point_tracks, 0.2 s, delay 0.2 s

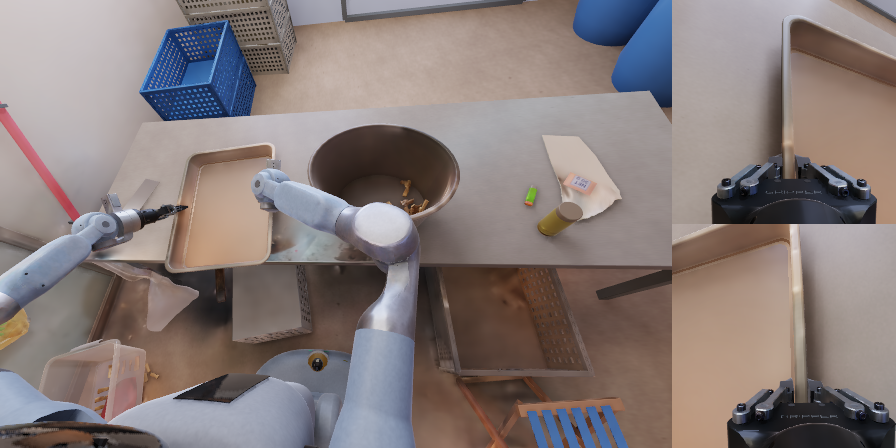R -232 -83 984, -24 4 97, 97 5 24, 15. L -570 -61 1027, 35 -26 90, 86 -29 -42, 14. Camera 1380, -12 -44 -89
0: (271.8, 196.2, 0.868)
1: (266.5, 200.5, 0.980)
2: (276.4, 201.2, 0.989)
10: (154.0, 215.0, 0.919)
11: (187.2, 206.2, 1.020)
12: (181.4, 209.1, 1.035)

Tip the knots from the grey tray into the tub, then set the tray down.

0: (272.3, 196.2, 0.869)
1: (263.7, 200.4, 0.979)
2: (279.9, 201.4, 0.992)
10: (154.6, 214.7, 0.920)
11: (189.7, 204.8, 1.015)
12: (180.2, 209.5, 1.039)
